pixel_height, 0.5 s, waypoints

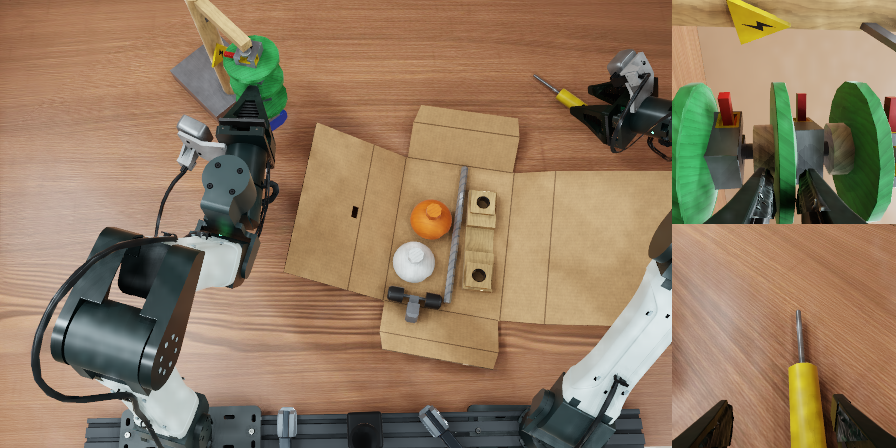R 367 838 485, -65 51 57, 68 5 73, 50. L -152 719 435, 6 2 100, 0 -100 2, 9. Camera 890, -4 95 32, 100 5 0

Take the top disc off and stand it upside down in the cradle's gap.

R550089091504487504509 L253098171500500500491
